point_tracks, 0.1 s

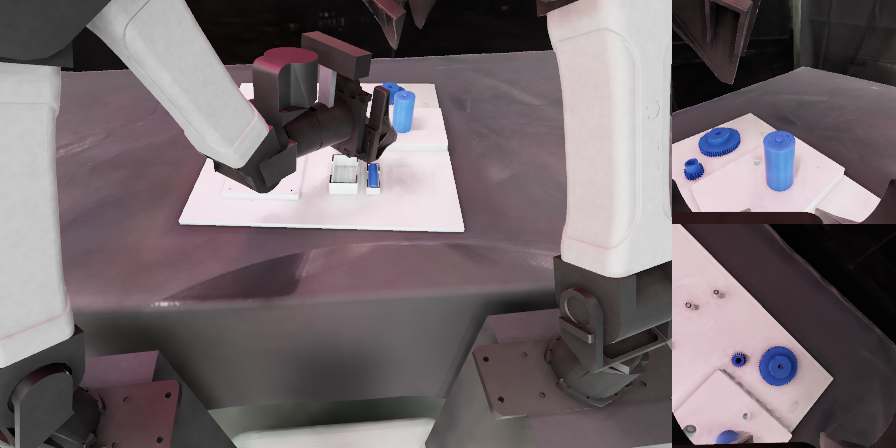R 110 -296 606, -6 28 96, 72 -66 23, 56. L 64 -141 602, 72 -39 57, 69 52 -51, 52. Camera 393, -3 -68 -73
0: (430.3, -40.7, 0.491)
1: (391.0, 44.6, 0.598)
2: (424.2, 17.9, 0.615)
10: (319.3, 154.7, 0.533)
11: (395.8, 141.4, 0.584)
12: (360.6, 122.4, 0.620)

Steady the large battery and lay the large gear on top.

0: (435.9, -53.7, 0.478)
1: (383.3, 21.5, 0.588)
2: (425.0, 3.6, 0.603)
10: (324.0, 150.7, 0.533)
11: (400.1, 134.8, 0.582)
12: (364.5, 116.5, 0.618)
